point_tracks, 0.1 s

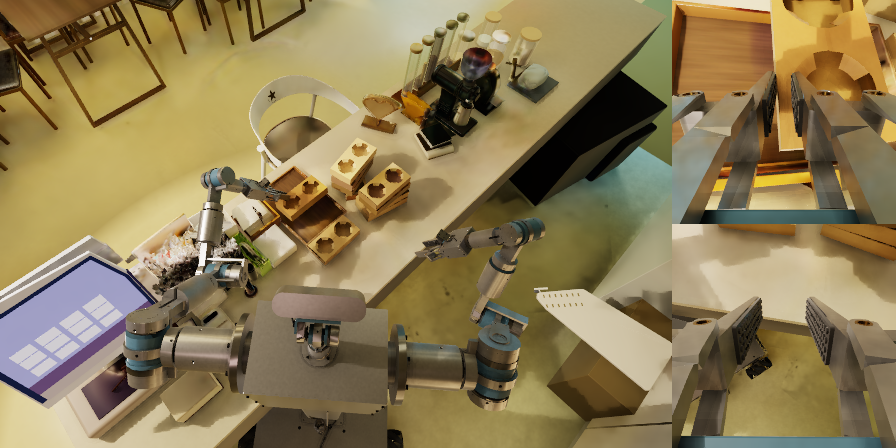R 286 82 1304, -41 16 90, 61 -69 40, 38. L -200 -110 1570, 59 9 81, 64 57 -52, 12. Camera 1406, 2 -48 -87
0: (447.3, 245.0, 1.197)
1: (418.4, 255.4, 1.293)
2: (427.7, 242.7, 1.316)
10: (263.1, 191.5, 1.474)
11: (287.8, 198.3, 1.562)
12: (283.1, 193.9, 1.579)

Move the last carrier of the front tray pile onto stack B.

0: (447.3, 244.9, 1.197)
1: (418.3, 255.6, 1.292)
2: (427.9, 242.5, 1.316)
10: (262.9, 190.3, 1.471)
11: (287.3, 196.8, 1.560)
12: (283.4, 193.0, 1.574)
